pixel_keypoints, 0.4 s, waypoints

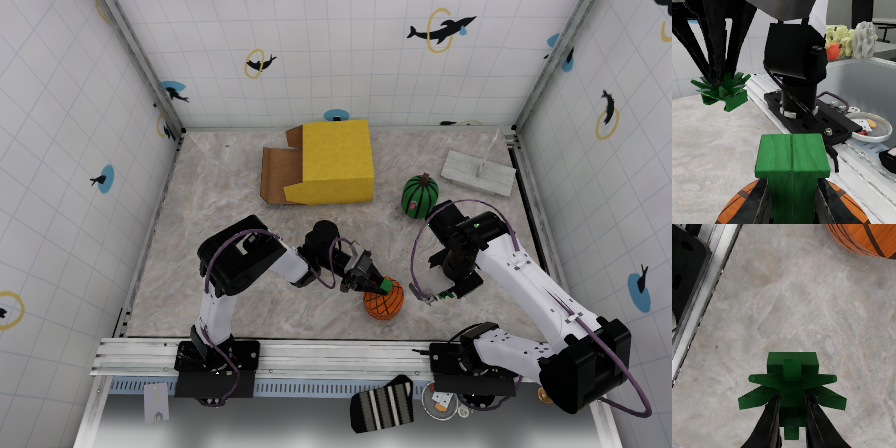R 251 139 841, 3 51 86, -50 -73 45, 13. L 111 149 867, 86 46 -22, -51 75 -43, 18. Camera 946, -3 -50 -87

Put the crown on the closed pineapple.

R599559453591598463584590454 L503558503545597510550587501
